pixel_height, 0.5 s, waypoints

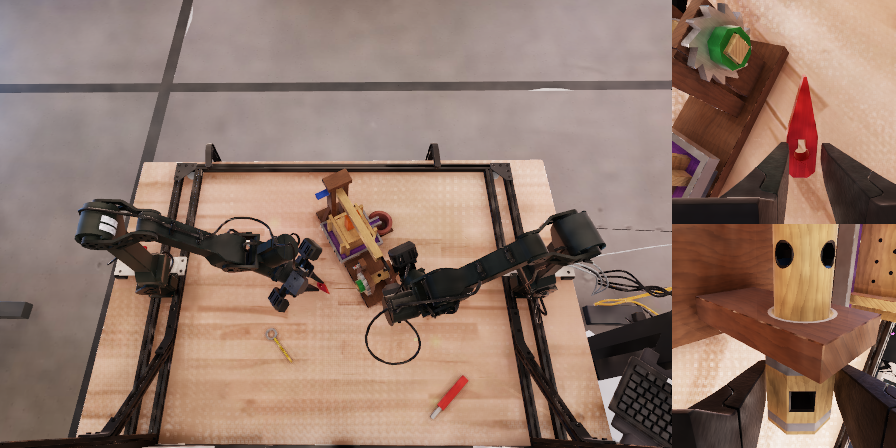R 150 965 335, -26 71 65, -34 -70 63, 32. L -56 965 292, 71 70 -11, -53 42 -74, 16. Camera 1043, -1 90 43, 100 1 0

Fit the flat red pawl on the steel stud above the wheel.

R399267079500500501487 L328280102467445446484
